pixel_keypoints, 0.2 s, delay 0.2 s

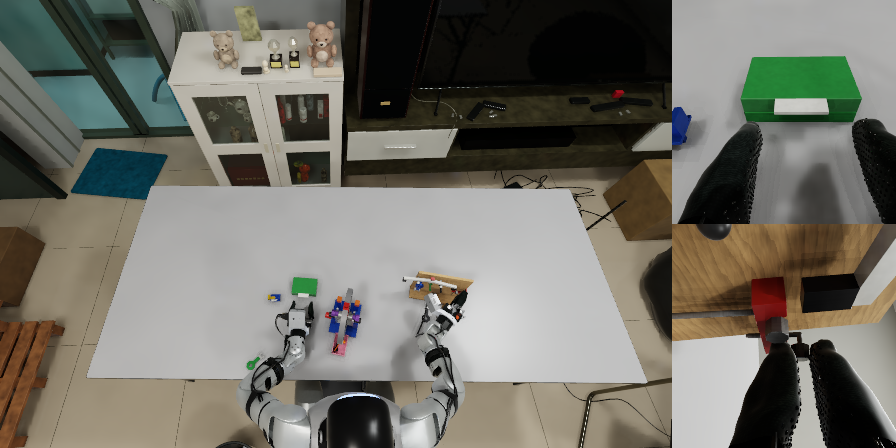R 411 229 1097, 64 -68 34, 5 -41 -91, 9. L -114 271 1150, 6 -71 70, 100 5 -3, 47. Camera 1169, 0 -49 -87

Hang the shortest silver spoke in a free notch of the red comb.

R606649501624606497627604505 L462668500477620500456618500
